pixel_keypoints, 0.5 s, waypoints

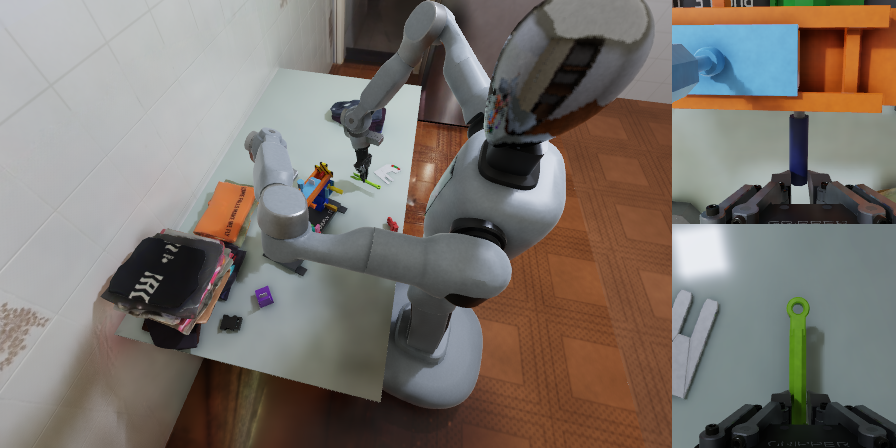R 124 -188 1333, 15 64 75, -54 69 -48, 12. L -219 -79 1118, -10 43 90, -48 77 -42, 14. Camera 1041, 0 -57 -82

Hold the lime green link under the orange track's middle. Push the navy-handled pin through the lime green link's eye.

R533404500529440491526442494 L436440500437470502440464497
